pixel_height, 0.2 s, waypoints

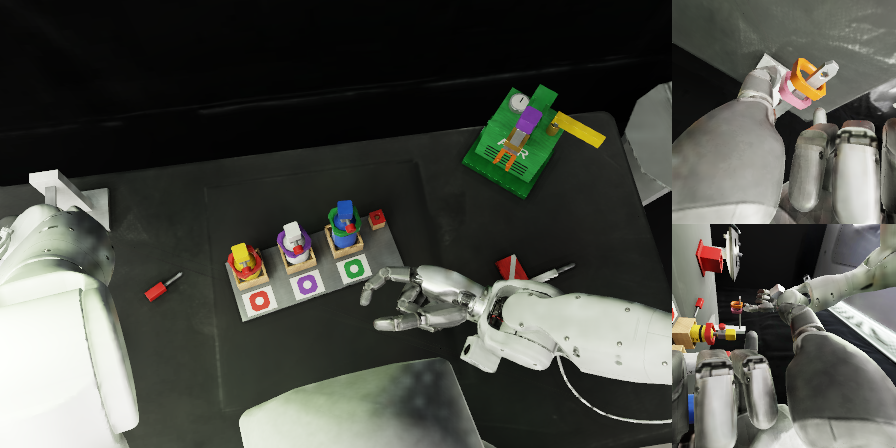R 55 855 165, -91 -1 -42, 35 -58 -74, 38, tips -54 -71 200, -51 -118 200, -27 -76 100, -7 -79 93, 14 -82 84. L -421 872 254, -1 100 2, -100 -1 -1, 57, tips -53 62 198, -51 131 199, -26 77 98, -6 78 94, 16 80 88. Camera 1028, 0 94 33, 100 0 0

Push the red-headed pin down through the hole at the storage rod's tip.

R375313173500500500502t500499500i500500500l500500500 L054254165502516501495t501501500i501499500m500500500l500500500
